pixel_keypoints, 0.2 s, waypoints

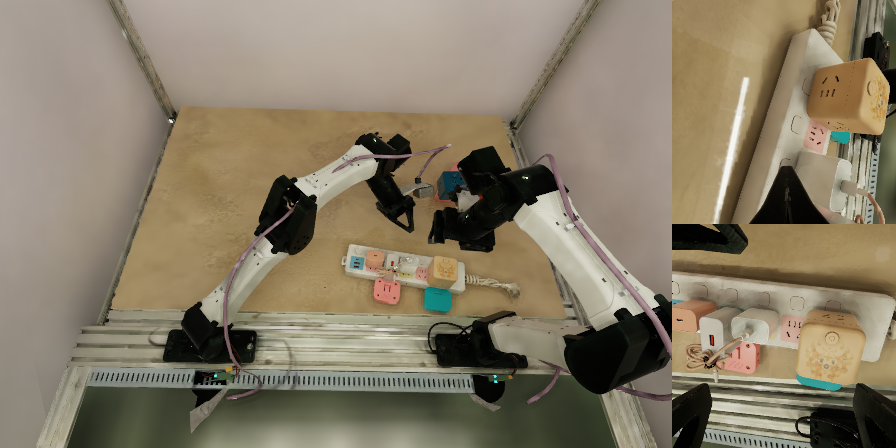R 239 39 748, -22 40 89, 97 18 15, 74. L 183 10 867, 55 76 33, 19 27 -94, 0. Camera 838, 2 -51 -86

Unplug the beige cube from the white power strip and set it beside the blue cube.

R641502513592534517637547500 L551449491578509483574506484
